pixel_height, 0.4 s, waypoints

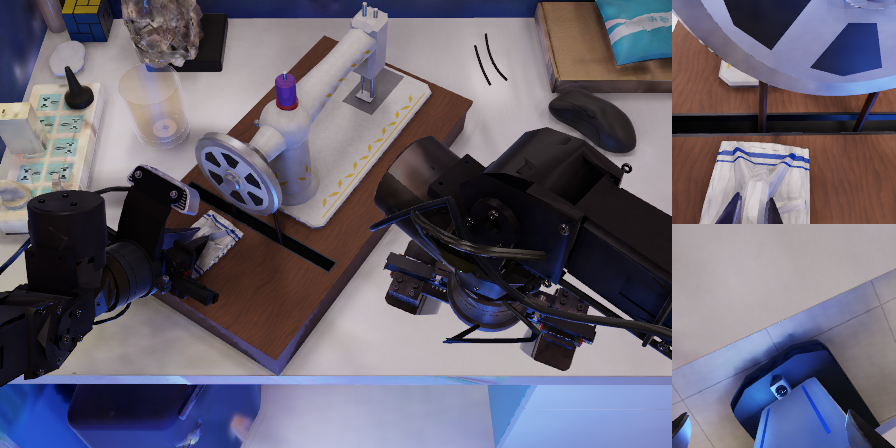R 122 573 289, 10 97 20, 91 -1 -42, 79. L -161 668 442, 48 52 71, 83 -1 -55, 13. Camera 745, -1 82 57, 100 1 0

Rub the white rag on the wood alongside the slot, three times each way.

R480324173500500500501 L158229061496499502487
